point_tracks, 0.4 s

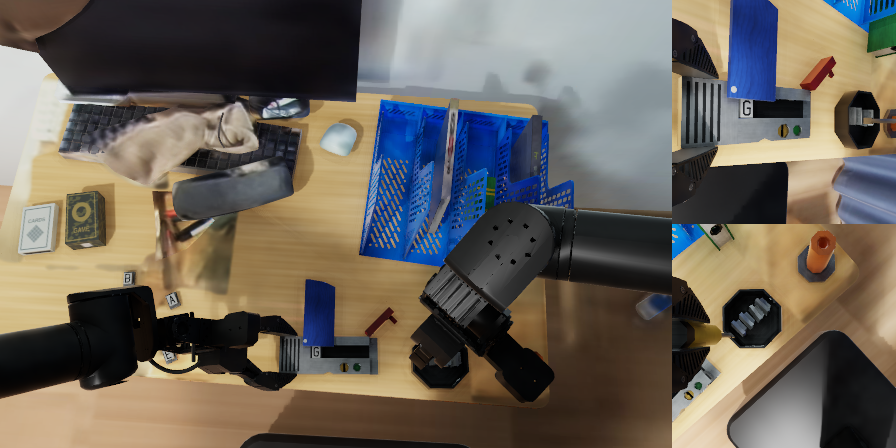R 142 183 891, 0 34 94, -71 66 -24, 22. L -81 227 1036, 65 24 72, 0 95 -32, 64. Camera 1071, 0 -34 -94
0: (444.6, 332.6, 0.778)
1: (440.3, 336.6, 0.896)
2: (421.4, 356.6, 0.886)
10: (236.0, 348.4, 0.950)
11: (288.8, 379.8, 1.023)
12: (289.9, 330.6, 1.050)

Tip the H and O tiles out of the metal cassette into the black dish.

0: (444.7, 332.6, 0.778)
1: (435.5, 341.8, 0.893)
2: (426.5, 351.3, 0.888)
10: (236.4, 348.3, 0.953)
11: (289.4, 367.2, 1.032)
12: (289.9, 342.2, 1.046)
